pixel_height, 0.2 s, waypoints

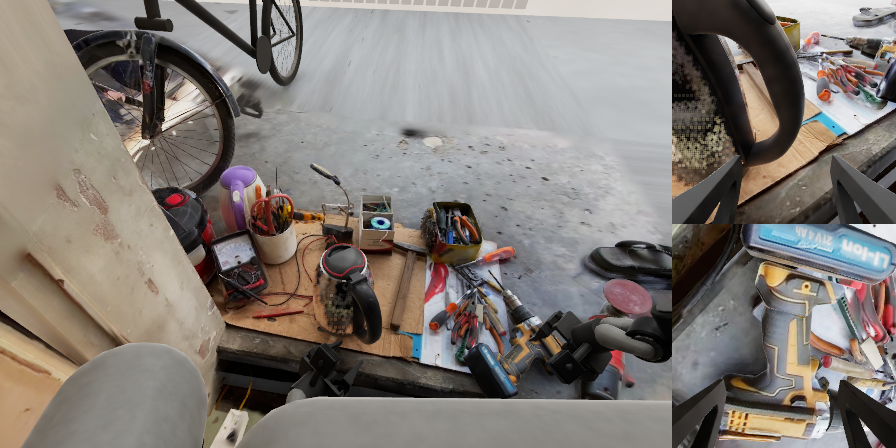R 440 691 295, -28 95 14, -56 -28 78, 71. L 20 684 289, 68 22 71, 71 6 -70, 56. Base. Camera 818, -1 71 70, 100 1 0

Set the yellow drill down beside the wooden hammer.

R540357100501501498501 L348355134500500500499 B500500500
